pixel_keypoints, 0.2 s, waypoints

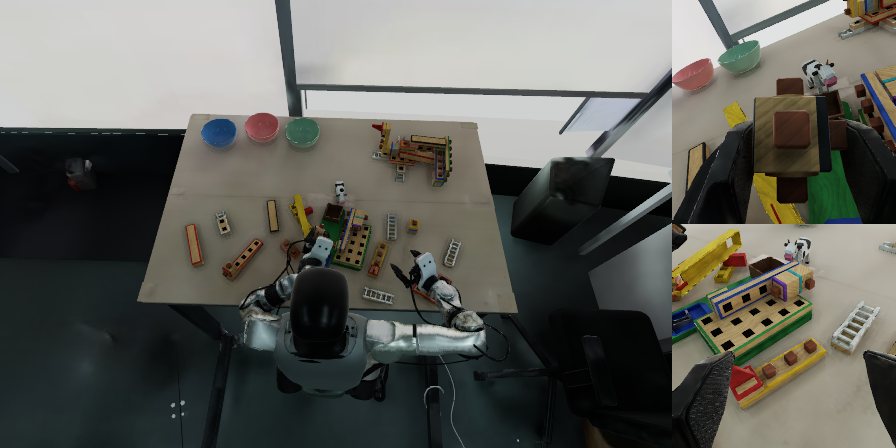R 199 107 1096, -56 -53 63, 82 -47 33, 74. L -46 26 1124, 15 -79 59, 92 33 21, 43. Camera 1139, 2 -48 -88

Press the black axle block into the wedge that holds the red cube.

R596597497555568500582543497 L475560499479513500472511508
